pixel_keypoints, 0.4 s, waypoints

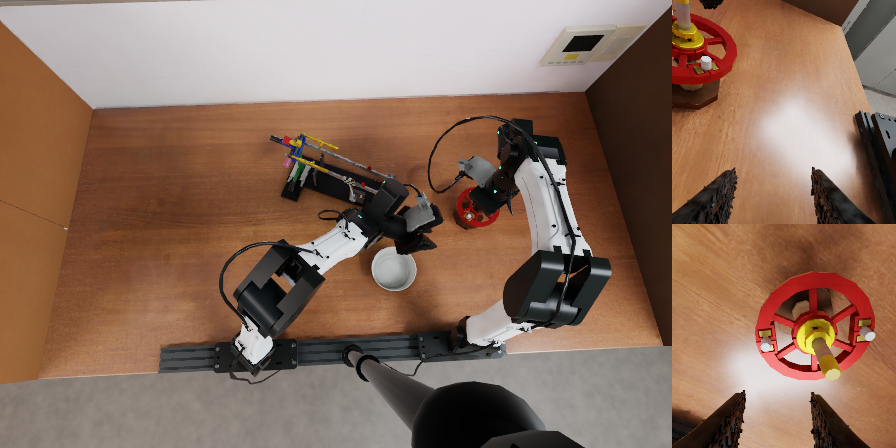R 354 -48 842, 5 30 95, 79 -59 15, 35. L 228 35 846, 87 26 42, 7 78 -62, 40. Camera 949, 0 -31 -95

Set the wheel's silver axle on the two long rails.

R688448483645465493669456489 L554503500596534503591509497
